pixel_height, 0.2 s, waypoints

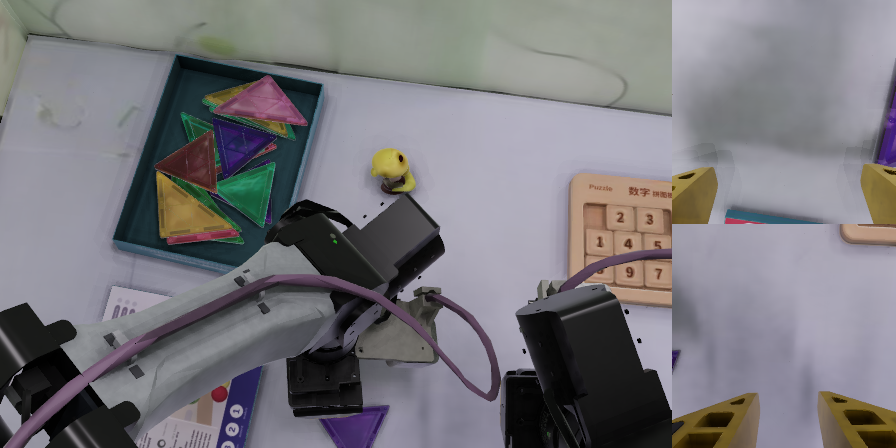R 172 690 109, 1 94 34, 100 0 -2, 30. L -11 788 169, -1 100 0, 7 0 -100, 74. Camera 817, 0 94 35, 100 0 0

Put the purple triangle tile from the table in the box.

R563400129500500500501 L330365032500500500501
